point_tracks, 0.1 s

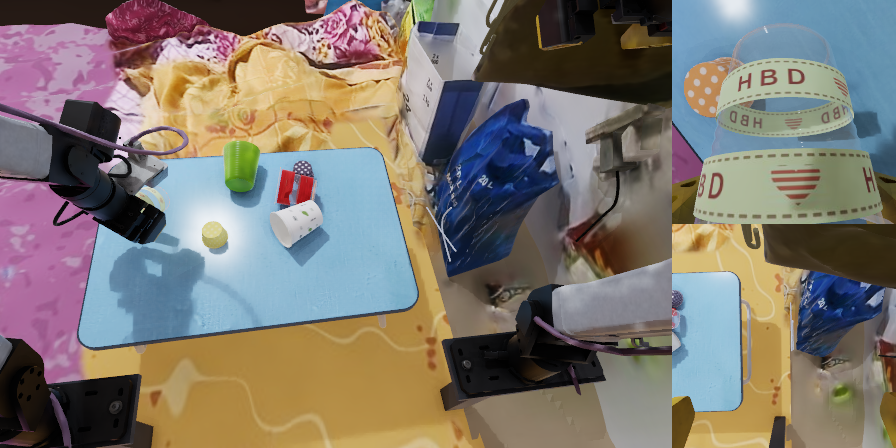R 284 -206 446, -13 7 99, 99 -7 13, 94. L -347 -11 684, -9 26 96, 87 48 -5, 71. Camera 662, 6 -53 -84
0: (703.3, -39.4, 0.327)
1: (544.3, 39.1, 0.438)
2: (637.7, 38.0, 0.453)
10: (97.9, 194.2, 0.568)
11: (154.8, 230.4, 0.681)
12: (109.5, 204.8, 0.686)

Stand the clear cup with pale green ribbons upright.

10: (95.4, 193.5, 0.562)
11: (152.4, 230.8, 0.674)
12: (108.0, 204.6, 0.680)
